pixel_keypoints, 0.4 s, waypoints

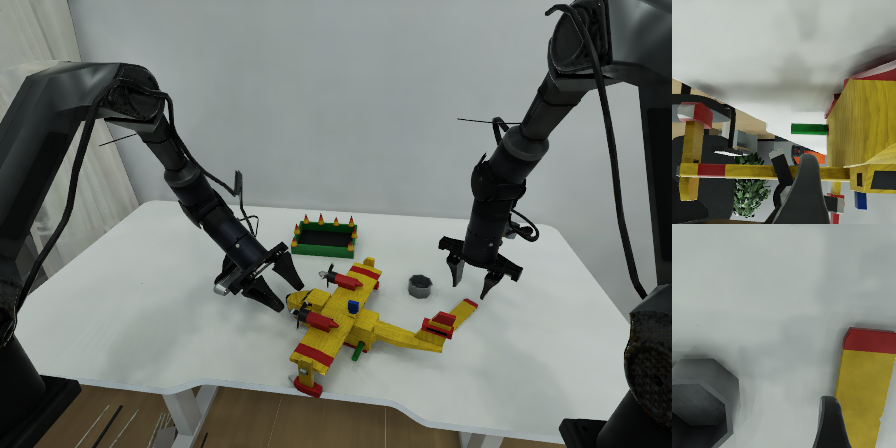R 258 117 669, 3 82 57, 75 35 -56, 48. L -90 128 639, 69 72 -1, 46 -43 77, 59. Camera 511, 0 -85 -52

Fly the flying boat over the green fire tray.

R648516503620583497650607496 L410538516468582522444625517
